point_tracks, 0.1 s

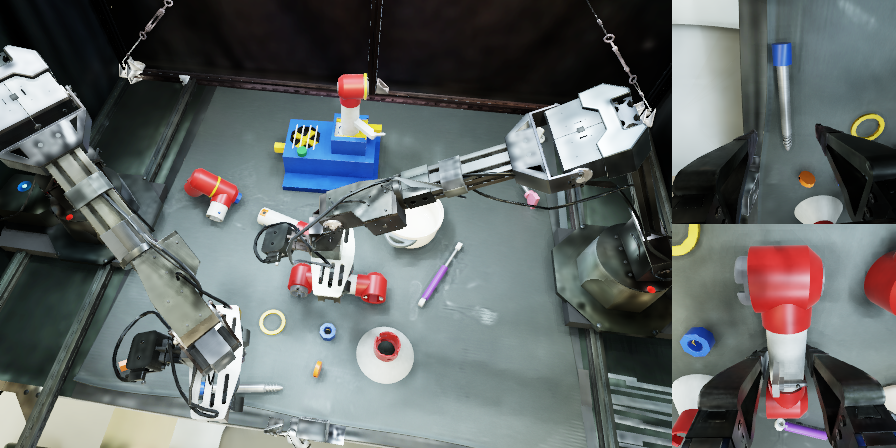R 4 101 827, 1 54 84, 15 -84 53, 34. L -149 234 702, -1 54 84, 0 -84 54, 55. Camera 777, -2 -54 -84
0: (337.4, 248.0, 0.726)
1: (336.0, 295.5, 0.813)
2: (340.4, 268.1, 0.841)
10: (220.5, 355.7, 0.601)
11: (238.9, 355.7, 0.722)
12: (233.1, 406.7, 0.681)

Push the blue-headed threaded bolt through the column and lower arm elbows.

0: (337.5, 248.0, 0.726)
1: (337.5, 286.7, 0.822)
2: (339.1, 276.5, 0.832)
10: (221.9, 360.4, 0.618)
11: (239.2, 360.9, 0.738)
12: (234.5, 406.4, 0.701)
